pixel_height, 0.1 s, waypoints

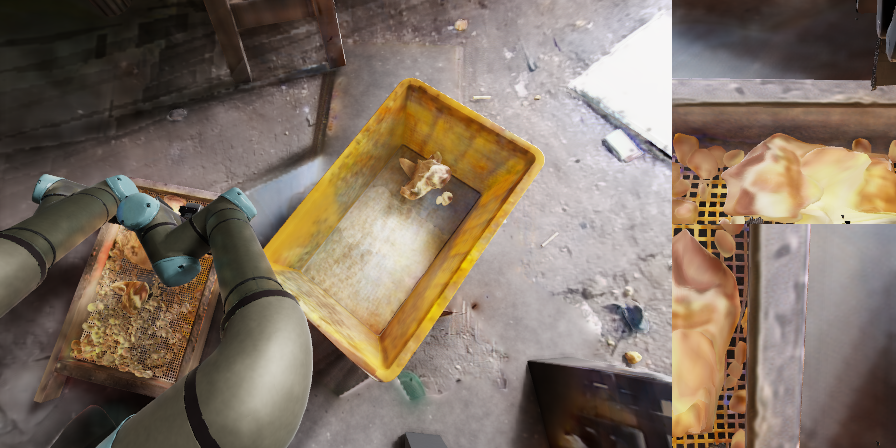R -407 866 150, 6 99 -10, 98 -8 -18, 60. L -525 877 232, 70 70 -14, -21 1 -98, 31. Camera 967, -6 96 26, 100 6 0

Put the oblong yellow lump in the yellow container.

R215254092500502499501 L180228084500500500499
